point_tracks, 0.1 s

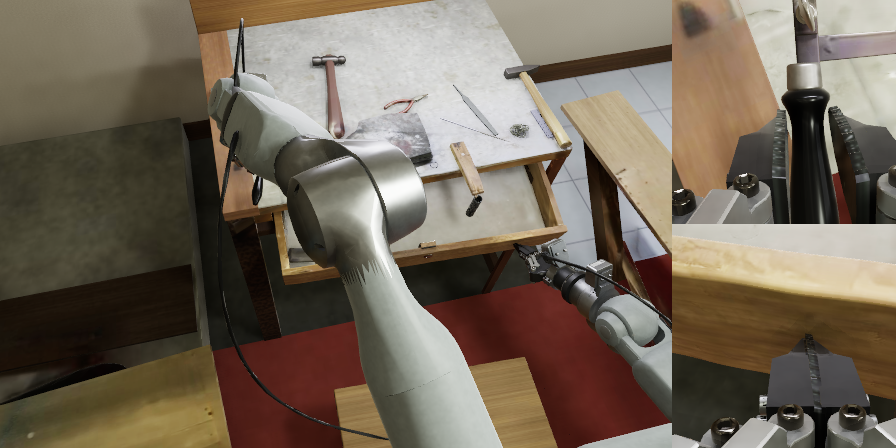R 402 49 1219, -38 -41 83, 90 -36 24, 0. L -150 -101 1076, -7 25 96, 99 11 4, 16. Camera 926, 0 -53 -85
0: (554.5, 272.0, 1.120)
1: (512.5, 247.7, 1.217)
2: (519.9, 244.4, 1.221)
10: (255.6, 149.1, 0.960)
11: (269.2, 173.7, 1.077)
12: (251.0, 171.6, 1.075)

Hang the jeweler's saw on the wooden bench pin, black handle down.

0: (550.6, 255.9, 1.130)
1: (509.6, 232.0, 1.226)
2: (517.0, 228.7, 1.231)
10: (260.7, 150.4, 0.933)
11: (269.6, 172.8, 1.050)
12: (259.2, 171.6, 1.049)
